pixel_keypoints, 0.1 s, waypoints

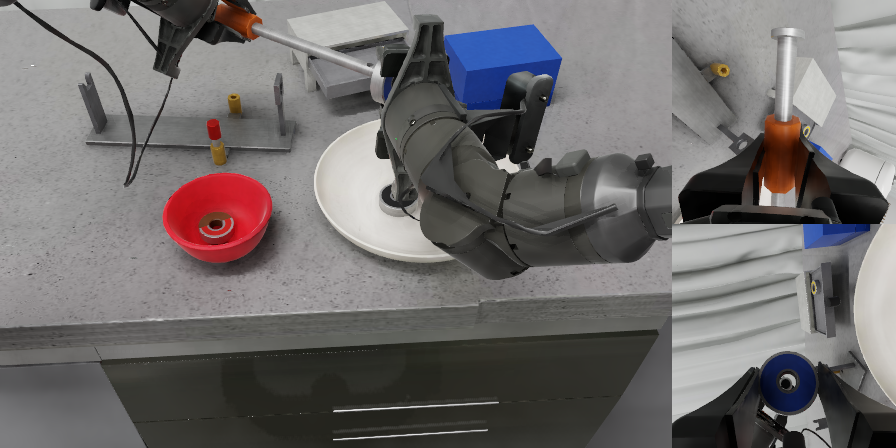R 55 -130 572, -17 -59 79, -4 81 59, 48. L -105 -216 672, 45 7 89, 40 -91 -13, 24. Camera 480, -2 -69 -72

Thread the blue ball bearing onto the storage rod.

R598383499561270523559306478 L333137496414189498406216494
